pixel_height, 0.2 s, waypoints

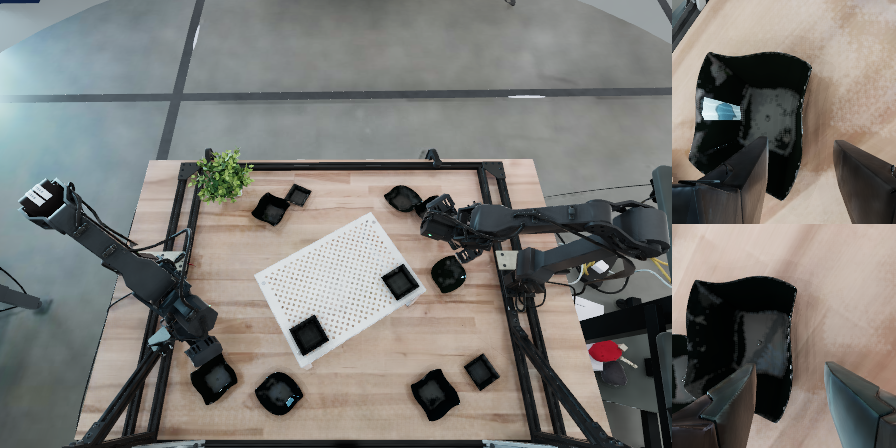R 293 866 402, 2 84 55, 54 45 -71, 33. L -317 866 75, 6 83 -55, -67 44 59, 33. Camera 930, 0 91 43, 100 1 0

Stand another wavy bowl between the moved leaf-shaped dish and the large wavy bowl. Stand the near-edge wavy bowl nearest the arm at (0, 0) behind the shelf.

R446224055501499499501 L202357056500500500501
